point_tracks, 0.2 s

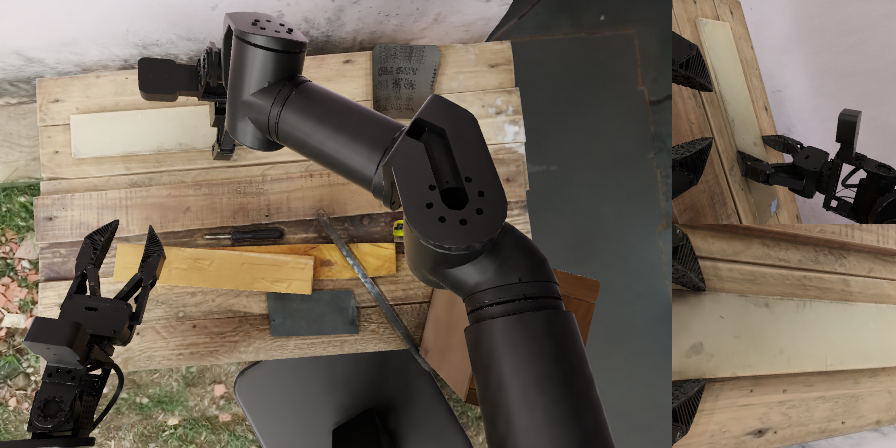R -218 -172 774, -42 10 90, -7 -99 8, 78. L -296 5 630, 8 -87 49, 97 18 14, 44. Camera 758, 0 -8 -100
0: (227.3, 104.6, 0.665)
1: (216.2, 154.8, 0.770)
2: (213.5, 101.7, 0.777)
10: (105.4, 306.2, 0.571)
11: (156.7, 231.4, 0.635)
12: (111.0, 223.6, 0.625)

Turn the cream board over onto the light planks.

0: (225.3, 99.3, 0.643)
1: (213.5, 140.2, 0.749)
2: (212.2, 108.3, 0.754)
10: (105.5, 306.1, 0.571)
11: (157.0, 231.3, 0.635)
12: (111.0, 223.5, 0.625)
